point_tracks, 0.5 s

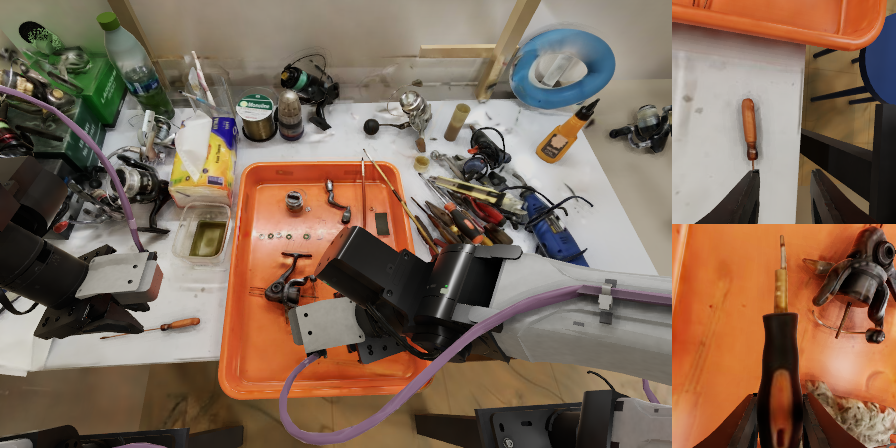R 16 136 484, -35 33 88, -25 -93 25, 21. L -265 123 450, 41 58 70, 12 73 -68, 26. Camera 567, 3 -47 -88
0: (388.2, 310.7, 0.378)
1: (350.9, 334.3, 0.478)
2: (343.3, 305.1, 0.489)
10: (44.3, 272.8, 0.366)
11: (131.0, 333.0, 0.434)
12: (140.5, 301.4, 0.465)

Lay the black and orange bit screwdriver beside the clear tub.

0: (363.7, 343.2, 0.349)
1: (321.1, 324.4, 0.458)
2: (318.3, 310.0, 0.457)
10: (115.0, 255.9, 0.365)
11: (196.2, 331.0, 0.404)
12: (202.3, 297.8, 0.452)
